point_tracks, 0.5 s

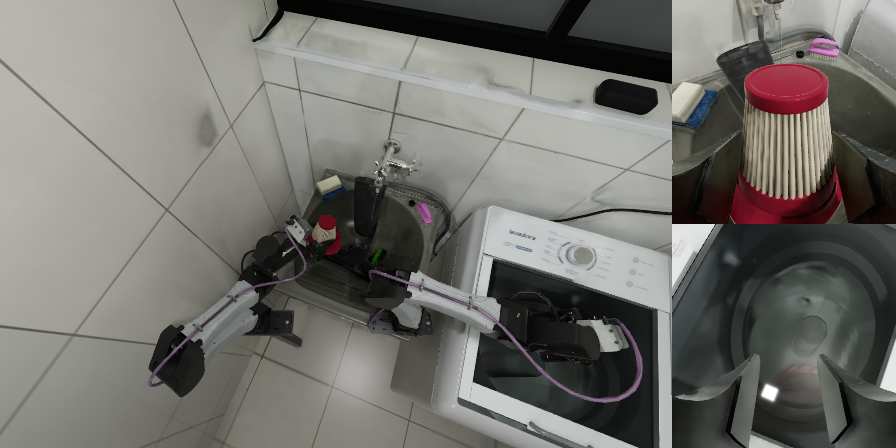R 537 271 671, 89 15 44, 6 90 -44, 50. L -37 25 857, 78 -55 30, 62 69 -37, 74. Camera 970, -2 -46 -89
0: (529.0, 337.6, 0.619)
1: (552.2, 321.0, 0.687)
2: (564.1, 352.2, 0.656)
10: (291.6, 254.6, 0.821)
11: (333.3, 242.8, 0.840)
12: (314.8, 221.7, 0.874)

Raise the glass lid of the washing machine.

0: (531.1, 363.3, 0.622)
1: (561.8, 353.8, 0.676)
2: (568.0, 386.3, 0.647)
10: (291.8, 254.3, 0.821)
11: (330.0, 238.4, 0.845)
12: (318.1, 224.7, 0.867)
